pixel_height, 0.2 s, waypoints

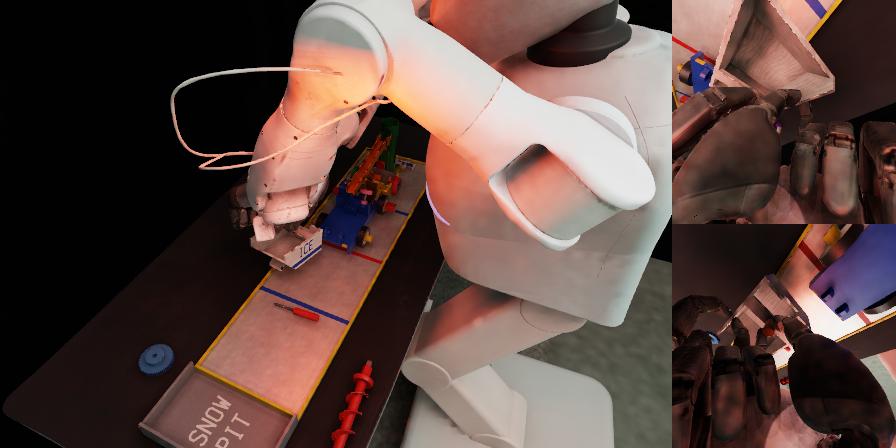R -87 646 696, -37 93 3, 56 20 80, 14, tips -49 -81 194, -46 -103 195, -28 -77 96, -8 -81 90, 9 -89 81. L -149 661 685, -3 100 -1, -84 -2 54, 2, tips -46 88 188, -46 97 189, -29 79 95, -10 81 92, 9 87 82. Camera 765, 0 68 73, 100 0 0

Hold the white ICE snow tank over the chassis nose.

R295223119500500500486i500500500m500500500 L265232104500500500517t499499501i500501500r500500500l500500500
